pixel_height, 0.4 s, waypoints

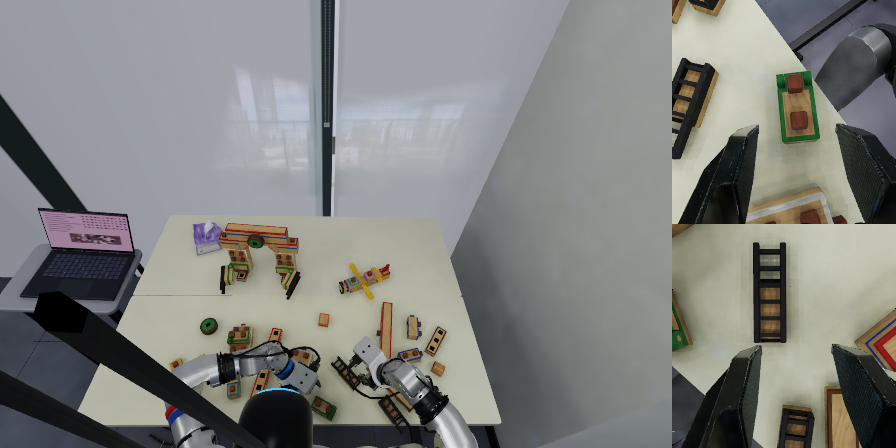R 104 898 303, -33 88 35, 72 0 69, 41. L -39 917 252, 60 74 -30, -52 8 -85, 47. Camera 1000, 2 73 68, 100 -2 0

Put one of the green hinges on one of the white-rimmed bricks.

R367371102500500500501 L323407021489490500501
